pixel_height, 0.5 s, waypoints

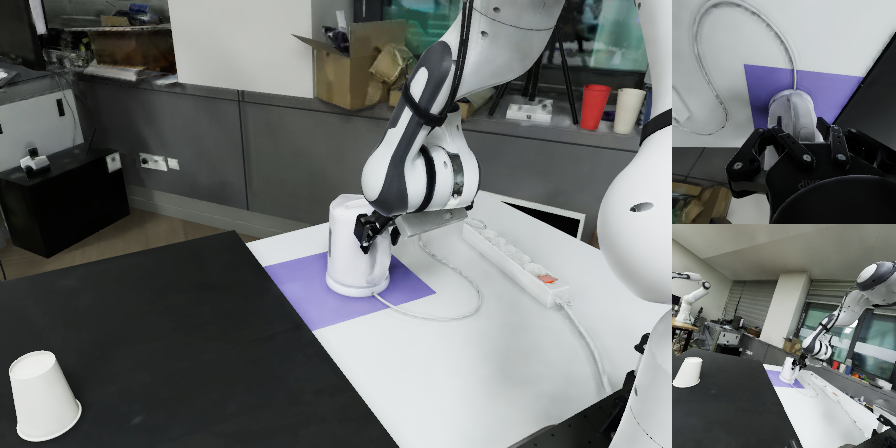R 85 522 944, -21 91 35, -86 0 -51, 63. Camera 650, 0 45 89, 100 0 0

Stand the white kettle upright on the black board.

R378244128499501500501
